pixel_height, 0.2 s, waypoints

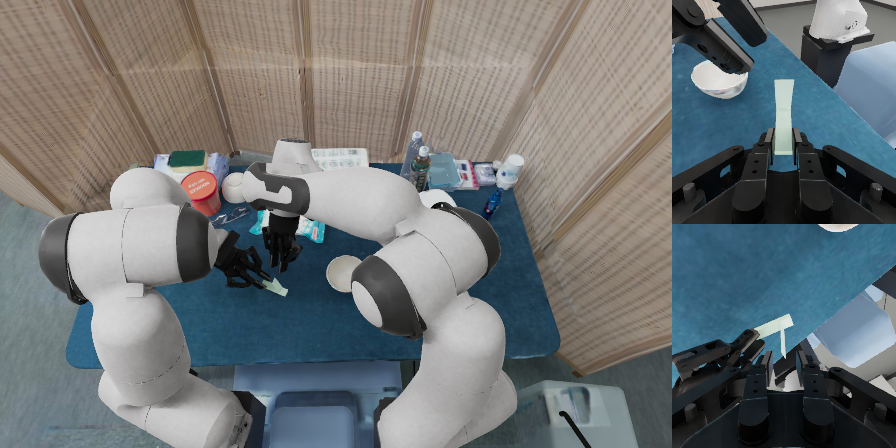R -142 933 450, -16 83 -53, 73 -26 -63, 26. L -197 1015 437, 75 57 -32, -40 1 -92, 18. Camera 1122, 1 85 52, 100 -1 0

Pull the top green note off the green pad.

R279263189500500500501 L262280107500500500483
